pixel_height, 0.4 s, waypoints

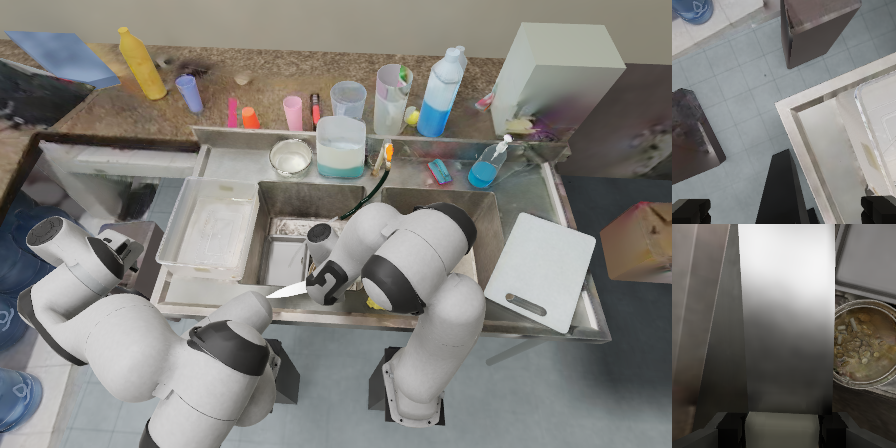R -2 1125 435, 16 98 -10, -20 13 97, 37. L -554 882 332, 0 100 0, 43 0 90, 78. Camera 1195, 0 87 50, 100 0 0

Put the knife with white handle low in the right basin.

R379261093504509503493 L122284313500500500500
